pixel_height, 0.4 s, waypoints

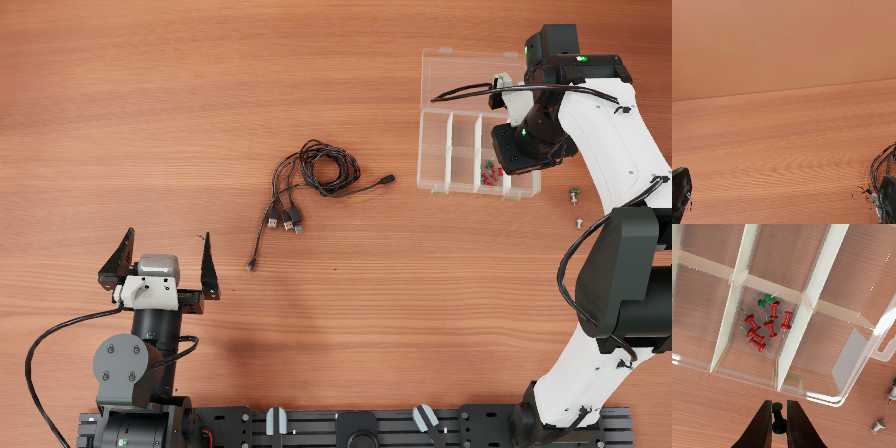R 263 791 339, 0 100 3, 97 -1 23, 8. L -224 708 199, 2 9 100, 99 13 -3, 93. Camera 881, -1 96 30, 100 1 0

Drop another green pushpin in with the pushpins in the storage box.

R497166044495529500492 L169240174
